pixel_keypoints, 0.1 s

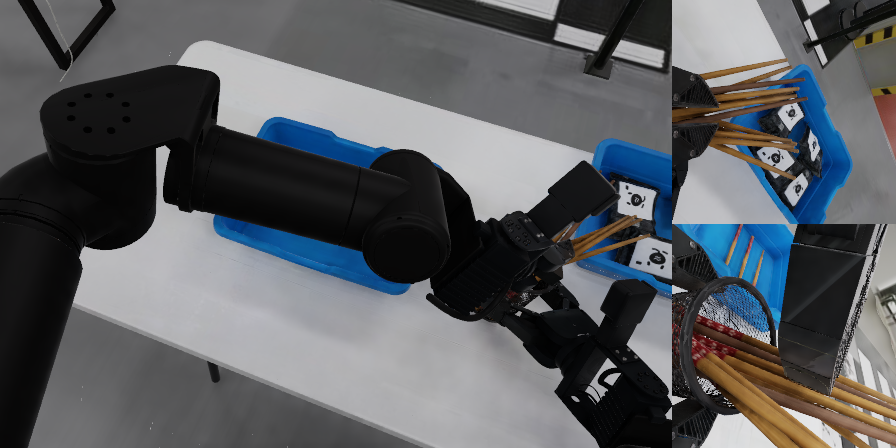R 240 70 800, -35 -56 75, 91 -1 41, 86. L 285 22 720, 61 -7 79, 54 76 -35, 16. Camera 835, 0 -46 -89

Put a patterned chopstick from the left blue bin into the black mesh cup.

R719659500648574511682570490 L687540499728545498707508500
